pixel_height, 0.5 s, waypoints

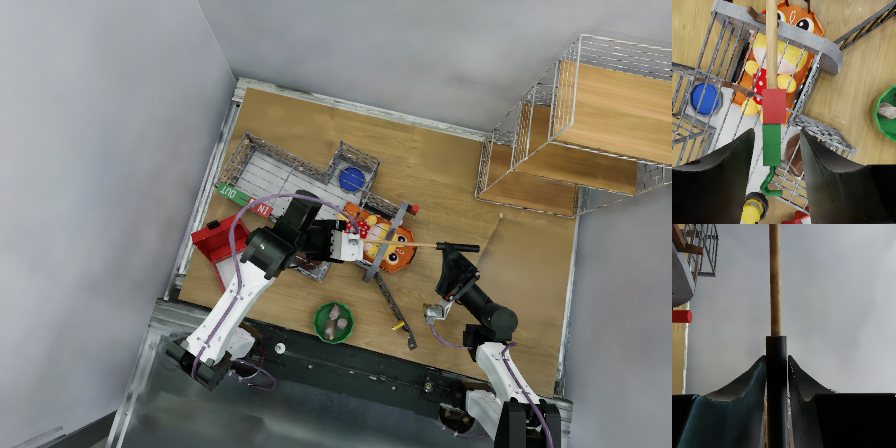R 267 885 113, -70 -12 71, -1 -98 -18, 18. L 4 882 135, 72 69 7, -7 17 -98, 41. Camera 1117, 0 98 19, 100 0 0

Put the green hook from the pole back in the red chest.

R447250232500500500482 L335240241503500499495
